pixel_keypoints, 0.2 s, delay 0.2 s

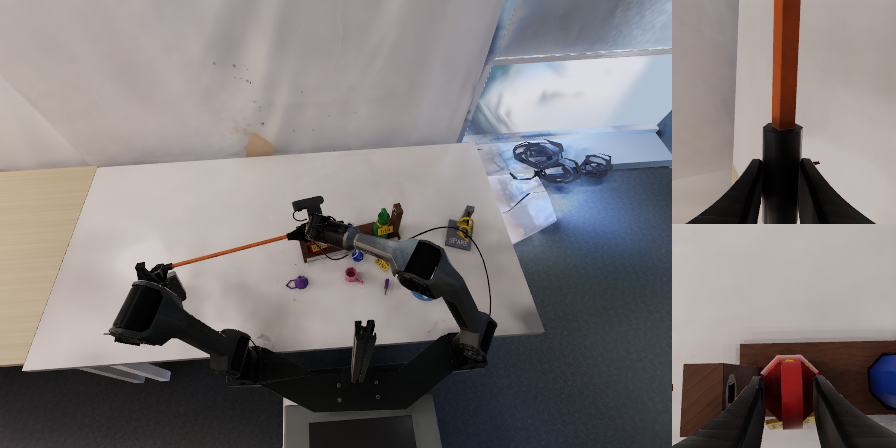R -65 20 1047, -11 4 99, 97 -23 12, 28. L -500 134 1000, -13 -54 83, 14 82 55, 20. Camera 1031, -3 -52 -86

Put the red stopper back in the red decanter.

R481508487470514489488506489 L314615500328573494325566506
